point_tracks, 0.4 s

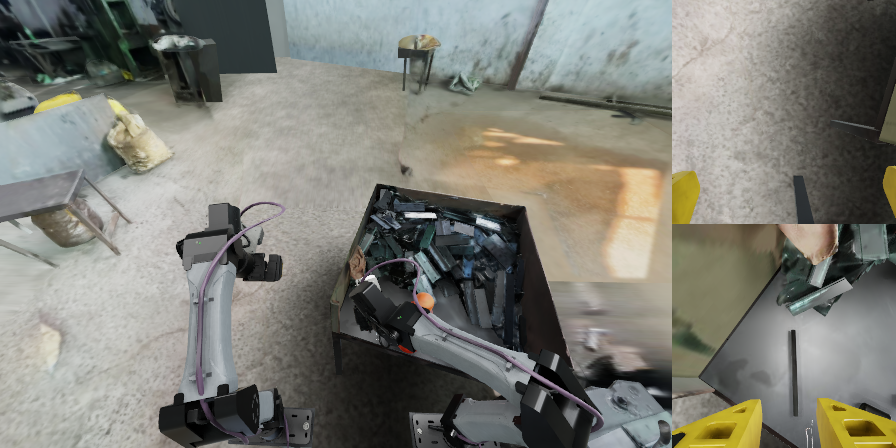R 91 246 762, -13 12 98, 96 -23 15, 28. L -206 119 667, 3 33 94, 100 -1 -3, 94. Camera 845, -2 -71 -71
0: (379.4, 318.6, 0.643)
1: (359.7, 311.3, 0.758)
2: (375.2, 306.7, 0.765)
10: (236.3, 261.9, 0.553)
11: (277.2, 270.9, 0.665)
12: (232.4, 270.9, 0.668)

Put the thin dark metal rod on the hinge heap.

0: (377.1, 327.1, 0.691)
1: (359.1, 318.0, 0.807)
2: (373.4, 314.4, 0.813)
10: (236.3, 261.9, 0.553)
11: (277.1, 270.9, 0.665)
12: (232.4, 270.9, 0.668)
